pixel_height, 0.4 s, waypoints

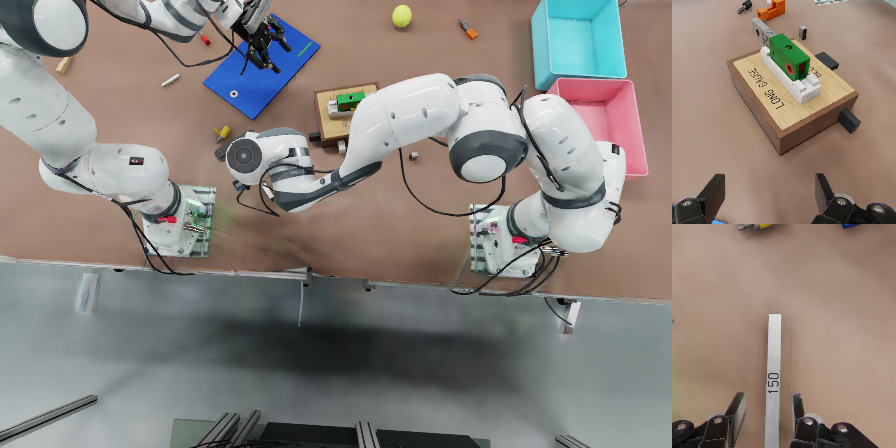R -228 954 354, -15 96 22, 82 0 57, 39. L -155 874 696, 64 73 -25, -37 0 -93, 73. Camera 1035, 0 98 22, 100 0 0

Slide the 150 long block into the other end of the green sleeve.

R260179057500500500499 L283061161500500500501
